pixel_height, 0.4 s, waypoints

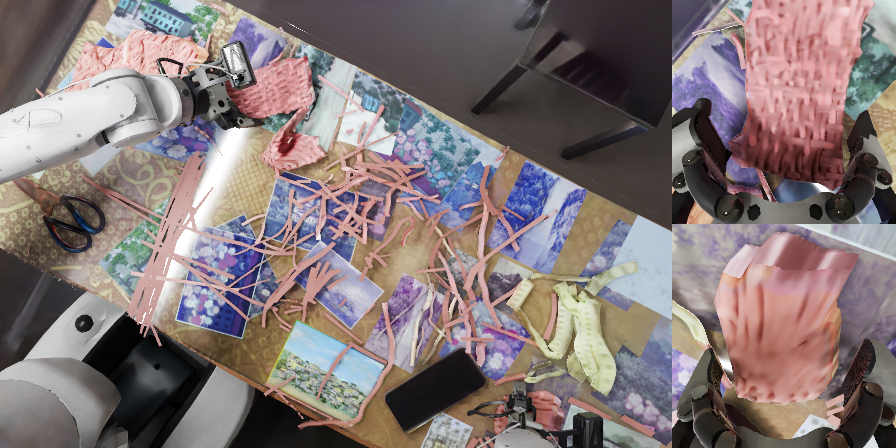R 337 875 -310, 35 94 2, -1 3 -100, 113. L -160 859 287, 63 70 34, 34 15 -93, 110. Camera 879, 0 100 5, 100 0 0

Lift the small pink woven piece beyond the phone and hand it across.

R519415003500500500501 L251092021500500500501
